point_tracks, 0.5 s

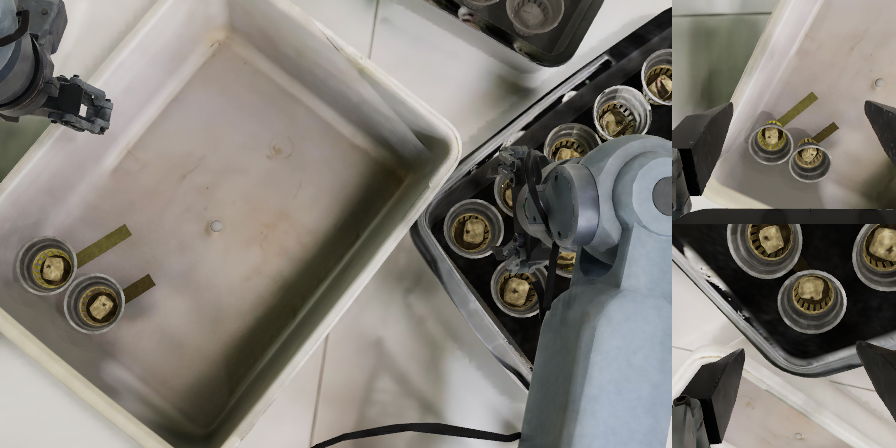R 154 -12 1064, -21 2 98, 6 100 0, 68. L -255 -93 1008, 0 14 99, 99 15 -2, 77. Camera 1189, 0 -18 -98
0: (543.1, 207.7, 0.947)
1: (492.0, 165.9, 1.064)
2: (497.3, 257.1, 1.064)
10: (20.4, 88.0, 0.889)
11: (109.9, 130.5, 1.007)
12: (6.0, 115.3, 1.009)

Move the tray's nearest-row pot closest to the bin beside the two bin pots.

0: (561.1, 202.9, 0.978)
1: (501.7, 178.1, 1.098)
2: (493.5, 265.0, 1.082)
10: (20.2, 88.2, 0.889)
11: (109.5, 130.5, 1.006)
12: (6.4, 115.4, 1.009)
